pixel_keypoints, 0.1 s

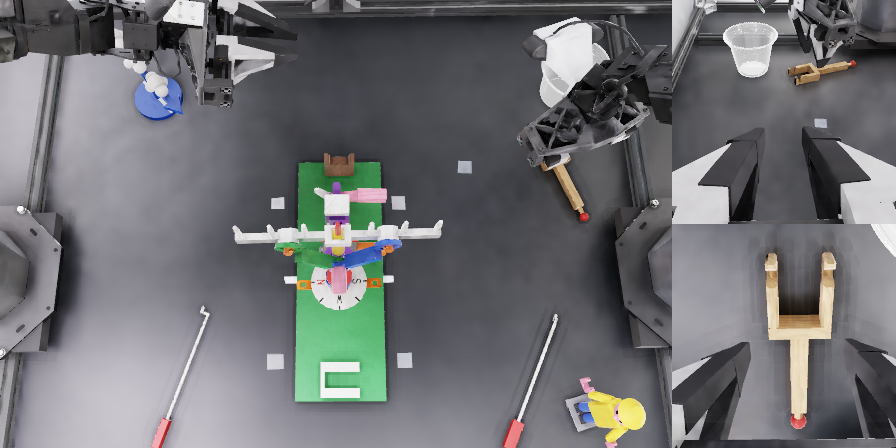R 309 -97 808, 1 26 96, 93 -35 8, 50. L -56 -200 675, 98 4 19, 2 96 -29, 21. Camera 800, -1 -29 -96

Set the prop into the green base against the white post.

R756352533699421529747393528 L342220500450262499451210501
